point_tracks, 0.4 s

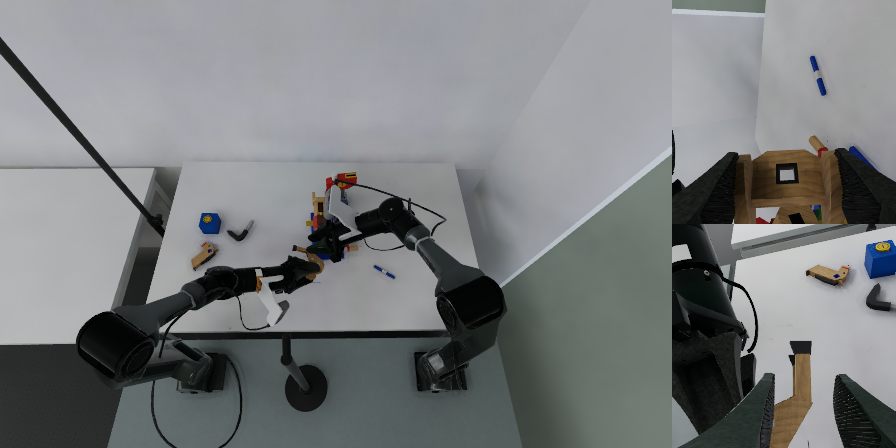R -55 49 852, -86 31 41, 6 -74 67, 36. L -64 124 871, 87 -5 48, -36 60 72, 55. Camera 980, 1 -50 -87
0: (356.4, 229.1, 0.803)
1: (312.4, 252.9, 0.833)
2: (314.7, 235.3, 0.871)
10: (264.4, 279.1, 0.813)
11: (306.1, 280.2, 0.898)
12: (315.4, 265.4, 0.844)

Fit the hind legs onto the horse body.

0: (347.8, 232.1, 0.813)
1: (304.4, 254.9, 0.844)
2: (307.3, 237.2, 0.882)
10: (264.5, 278.9, 0.813)
11: (308.7, 276.1, 0.883)
12: (312.9, 269.4, 0.858)
